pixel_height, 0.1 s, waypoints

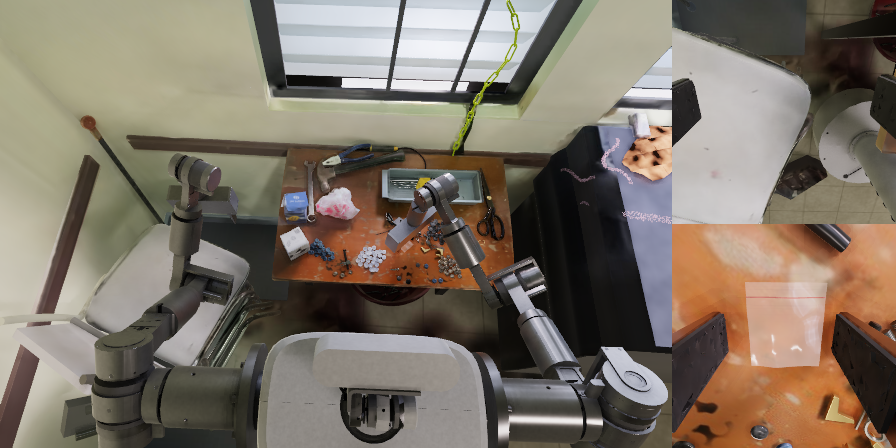R 225 1233 453, 0 100 -1, 75 0 66, 56. L -353 1103 481, 0 100 2, 100 0 -3, 94. Camera 1251, 0 92 39, 100 0 0

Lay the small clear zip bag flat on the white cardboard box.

R404242014500500500495 L217217150
